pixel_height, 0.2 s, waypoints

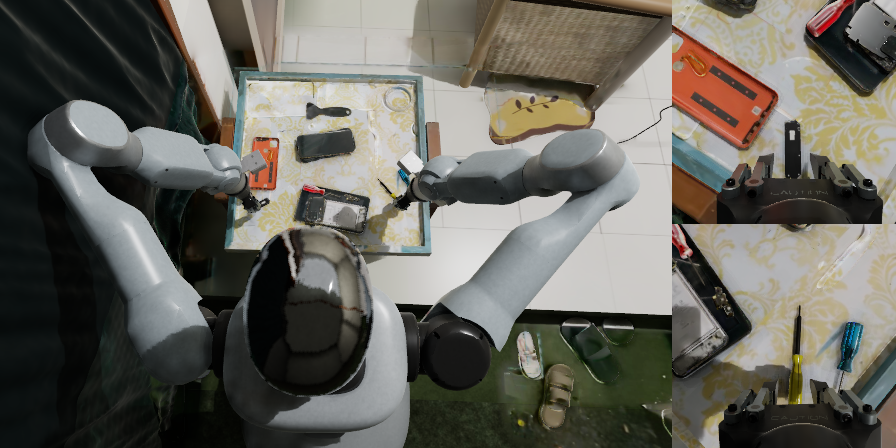R 187 1248 460, -17 97 18, 74 0 67, 36. L -220 1250 453, 11 99 7, 51 0 -86, 41. Camera 1278, 1 95 30, 100 -1 0

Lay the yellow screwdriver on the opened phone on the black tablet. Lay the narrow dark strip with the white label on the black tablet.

R400200029500502500499 L257203025500500500499
